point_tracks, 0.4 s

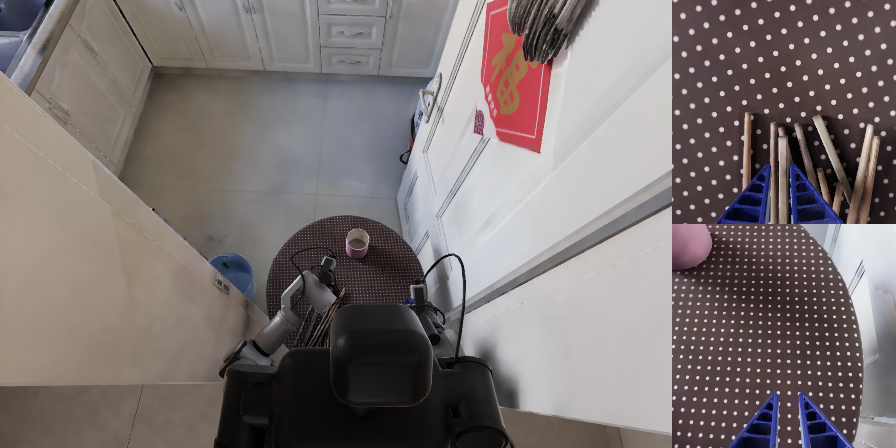R 248 249 1200, -6 -32 95, 100 -9 3, 16. L -37 233 1299, 11 10 99, 94 31 -14, 15. Camera 1314, -1 -39 -92
0: (420.5, 319.1, 1.087)
1: (405.1, 299.0, 1.200)
2: (415.7, 298.0, 1.201)
10: (320.5, 291.2, 1.180)
11: (330.2, 290.2, 1.297)
12: (321.1, 286.9, 1.301)

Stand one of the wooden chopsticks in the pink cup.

0: (420.5, 319.1, 1.087)
1: (405.4, 299.1, 1.200)
2: (415.5, 298.1, 1.201)
10: (321.0, 292.3, 1.190)
11: (328.6, 290.6, 1.308)
12: (323.5, 288.8, 1.310)
